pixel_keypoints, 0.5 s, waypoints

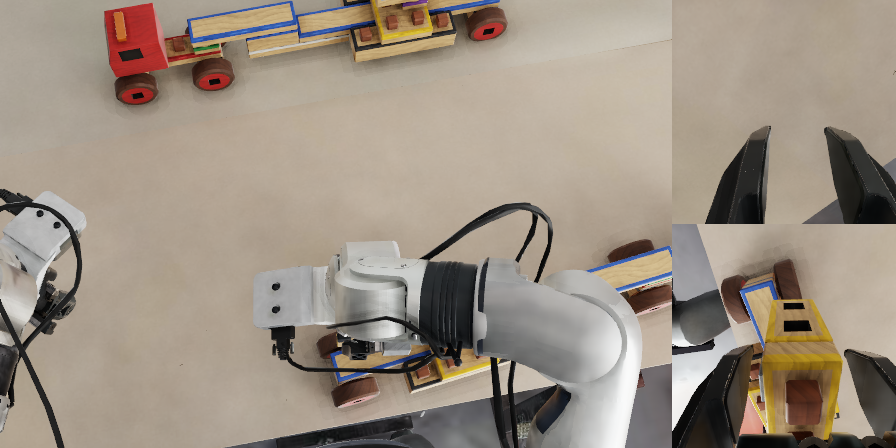R 19 94 796, 1 32 95, -3 -95 32, 55. L -285 73 825, 10 18 98, 82 54 -18, 30. Camera 929, 0 -32 -95

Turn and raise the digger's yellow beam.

R521600502519660512518630490 L161588501238626501204588500
